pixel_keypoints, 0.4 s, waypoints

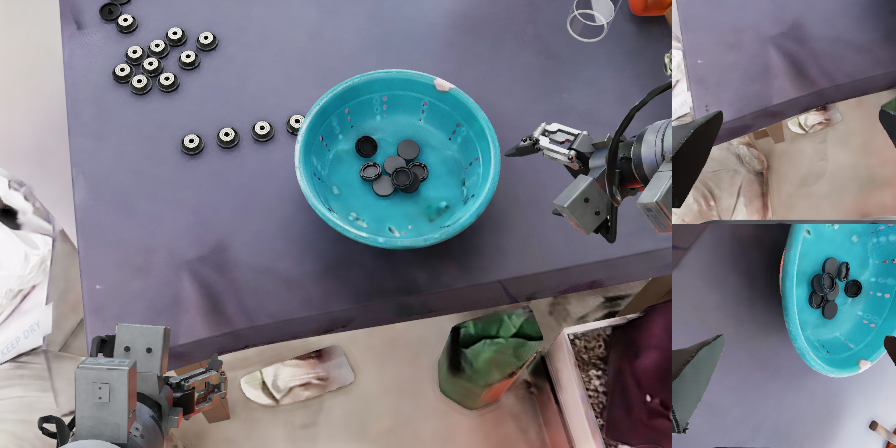R 235 -49 984, -51 10 85, -66 -68 -32, 98. L -178 141 884, 3 -25 97, 100 5 -2, 98. Camera 1025, 0 -43 -90

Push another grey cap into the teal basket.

done
